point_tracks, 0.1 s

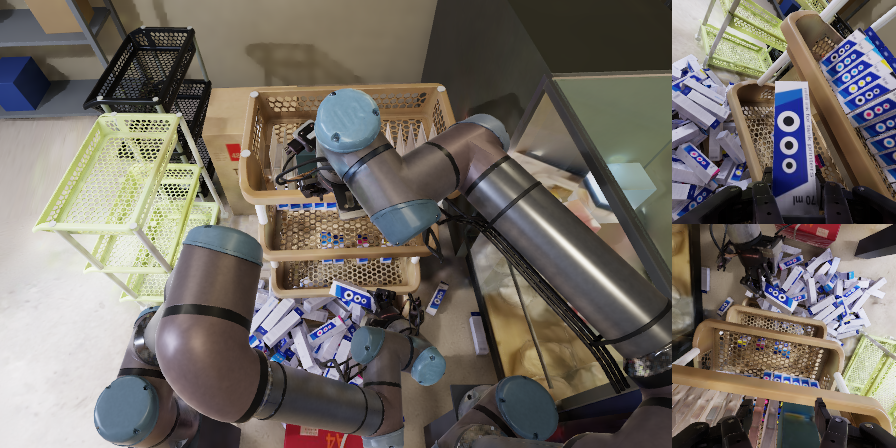R 2 -65 743, -4 18 98, -98 19 -7, 63. L 93 213 1055, -32 -27 91, 34 -93 -15, 41. Camera 1028, -1 -56 -83
0: (340.3, 171.5, 0.625)
1: (357.8, 187.0, 0.746)
2: (316.6, 194.8, 0.739)
10: (388.3, 321.8, 0.946)
11: (373.3, 290.5, 1.050)
12: (365.5, 309.9, 1.059)

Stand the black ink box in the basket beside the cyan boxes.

0: (340.2, 171.6, 0.624)
1: (357.7, 187.0, 0.745)
2: (316.5, 194.8, 0.739)
10: (388.0, 321.2, 0.951)
11: (370.7, 296.4, 1.058)
12: (368.3, 303.1, 1.062)
